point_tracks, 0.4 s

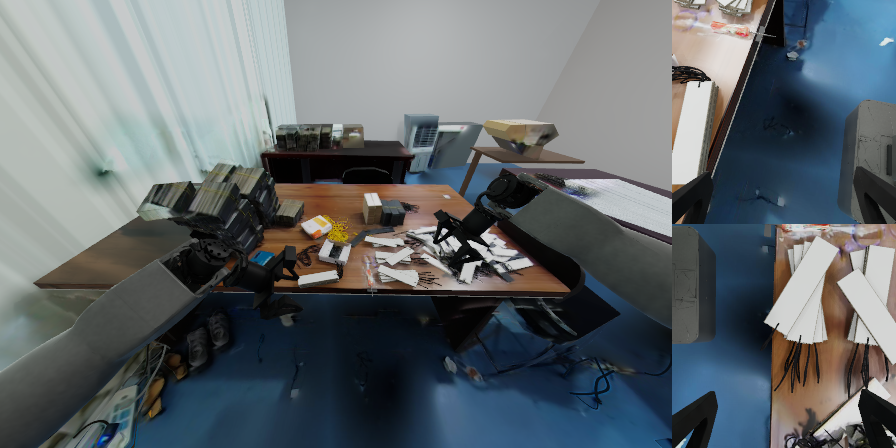R 316 81 548, -42 74 52, -1 -58 82, 89. L -99 169 467, 69 48 54, 22 57 -79, 89. Base. Camera 534, 0 -82 -58
0: (478.2, 221.0, 0.485)
1: (454.2, 266.2, 0.503)
2: (436.1, 239.7, 0.592)
10: (251.0, 276.2, 0.402)
11: (297.5, 312.9, 0.424)
12: (295.0, 274.8, 0.510)
base: (0.000, 0.000, 0.000)

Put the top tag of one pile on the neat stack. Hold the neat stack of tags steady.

0: (478.1, 221.0, 0.485)
1: (454.1, 266.1, 0.503)
2: (436.1, 239.7, 0.592)
10: (251.0, 276.0, 0.402)
11: (297.4, 312.8, 0.424)
12: (294.9, 274.7, 0.510)
base: (0.019, 0.005, 0.000)
